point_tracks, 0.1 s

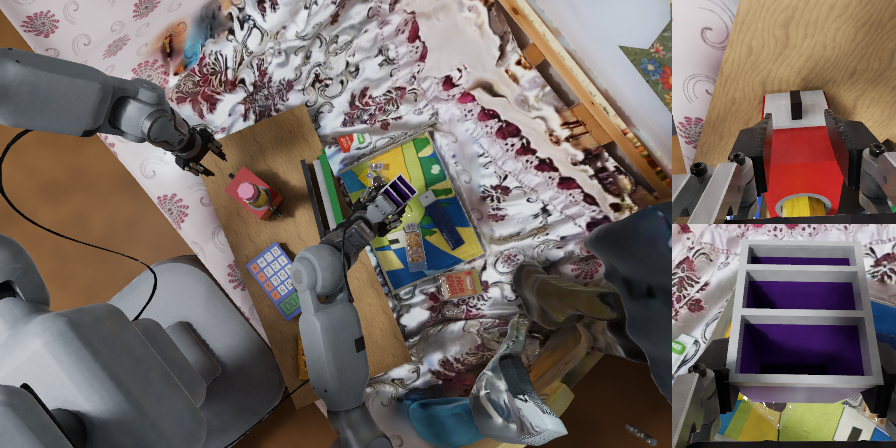R 128 -61 1202, 54 -46 71, 68 73 -4, 57. L -256 -125 1203, 26 24 94, 63 -78 2, 34. Camera 1390, -1 -5 -100
0: (367.6, 221.1, 1.117)
1: (383.0, 182.8, 1.203)
2: (407.3, 208.8, 1.201)
10: (190.4, 146.3, 1.091)
11: (226.1, 157.0, 1.204)
12: (210.5, 176.2, 1.202)

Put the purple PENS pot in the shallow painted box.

0: (373.4, 206.1, 1.132)
1: (395.1, 176.4, 1.217)
2: (406.1, 188.2, 1.216)
10: (190.4, 146.2, 1.091)
11: (226.0, 157.0, 1.204)
12: (210.5, 176.2, 1.202)
